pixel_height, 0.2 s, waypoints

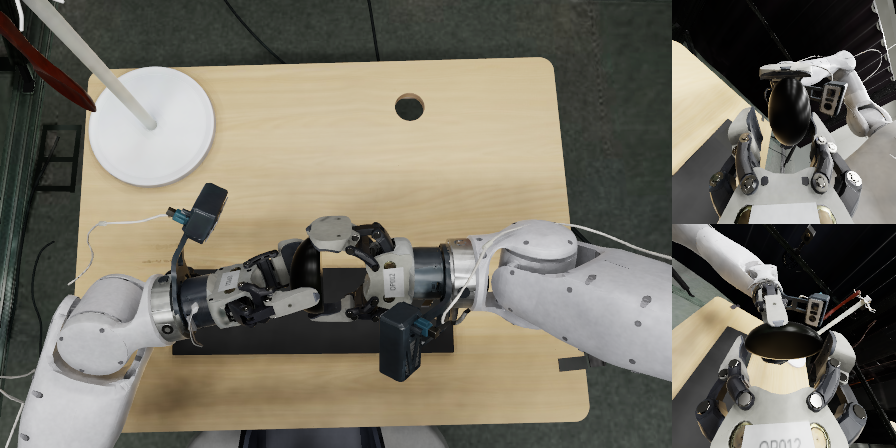R -36 596 57, -100 0 -1, -1 -62 79, 99. L -31 600 55, 97 -14 20, 1 -79 -61, 67. Camera 873, -1 98 19, 100 1 0

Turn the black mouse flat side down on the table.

R308274277500500500493 L313277273500500500487
